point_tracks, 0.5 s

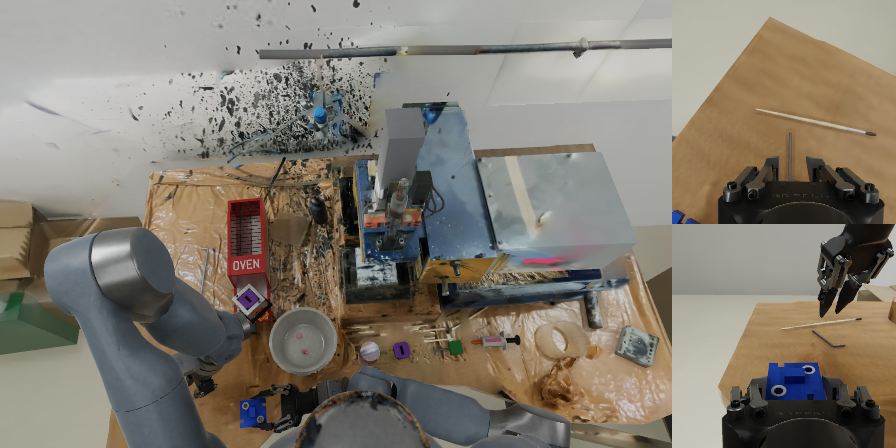R -193 446 1065, -91 29 30, -12 -87 48, 60. L -338 392 1063, -38 60 70, -55 -76 36, 30. Camera 1187, 1 -47 -88
0: (299.3, 403.7, 1.030)
1: (255.1, 430.8, 1.046)
2: (253.8, 394.7, 1.085)
10: (201.6, 371.0, 0.978)
11: (188.6, 380.8, 1.072)
12: (197.7, 399.4, 1.054)

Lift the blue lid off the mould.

0: (298.0, 406.8, 1.034)
1: (253.7, 424.4, 1.060)
2: (253.0, 407.2, 1.078)
10: (201.6, 371.0, 0.979)
11: (188.7, 380.8, 1.072)
12: (197.7, 399.4, 1.054)
